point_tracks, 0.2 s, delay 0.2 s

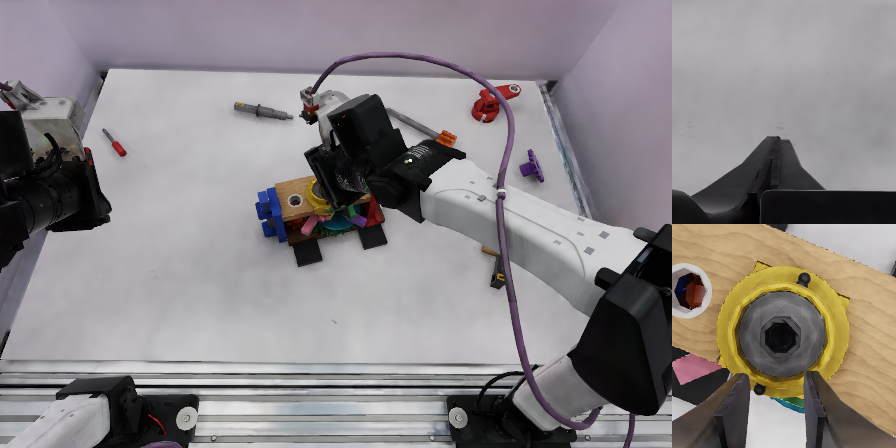R -10 -64 657, -47 -16 87, 78 -54 33, 24. L -338 -30 552, -9 -30 95, 99 -7 7, 0. Camera 704, 3 -46 -89
0: (368.0, 193.1, 0.553)
1: (320.0, 193.6, 0.650)
2: (339.9, 180.7, 0.664)
10: (51.5, 229.0, 0.438)
11: (110.0, 202.9, 0.552)
12: (95.7, 203.8, 0.551)

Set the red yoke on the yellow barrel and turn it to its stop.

0: (406.2, 175.2, 0.540)
1: (343.5, 176.6, 0.632)
2: (384.0, 155.3, 0.656)
10: (51.5, 229.1, 0.438)
11: (110.0, 203.0, 0.552)
12: (95.7, 203.9, 0.551)
